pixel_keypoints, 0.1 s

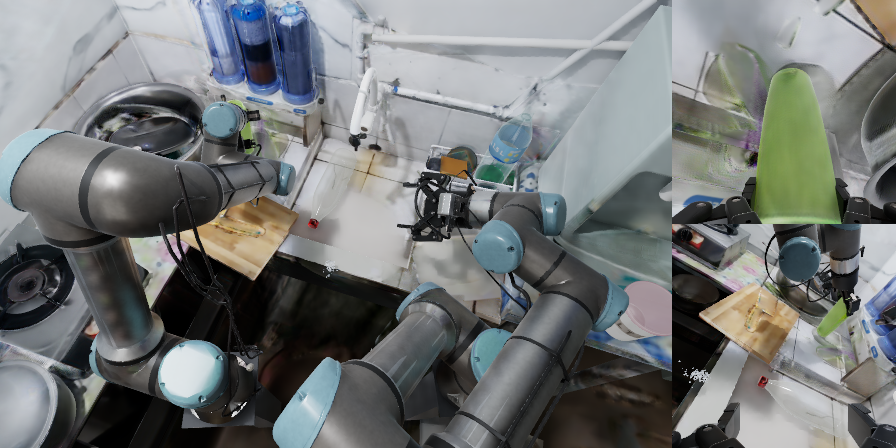R 150 -41 875, -71 -8 70, 14 -99 2, 87. L -286 -308 1121, -13 -28 95, -98 15 -9, 61. Camera 986, 1 -51 -86

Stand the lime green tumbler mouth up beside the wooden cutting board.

R614477500562510500569436500 L396343501394344503408341500
